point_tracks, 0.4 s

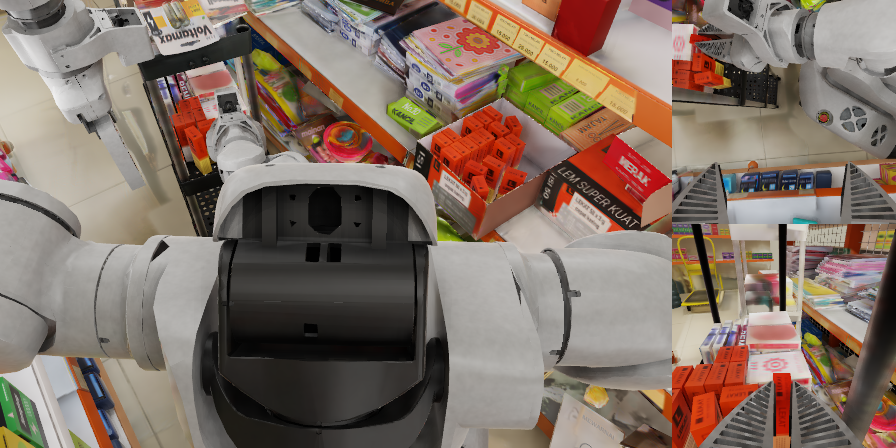R -210 -210 1077, -23 -42 88, 96 -22 15, 15. L -307 -106 776, 1 50 87, 48 76 -44, 119. Camera 840, -2 -63 -78
0: (234.8, 135.3, 0.972)
1: (222.0, 120.3, 1.074)
2: (239.3, 117.1, 1.080)
10: (88.1, 90.8, 0.672)
11: (137.5, 185.2, 0.746)
12: (108.4, 117.5, 0.807)

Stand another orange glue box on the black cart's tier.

0: (235.3, 138.7, 0.979)
1: (223.1, 123.6, 1.082)
2: (238.7, 120.6, 1.087)
10: (88.1, 90.8, 0.672)
11: (137.5, 185.1, 0.746)
12: (108.4, 117.3, 0.807)
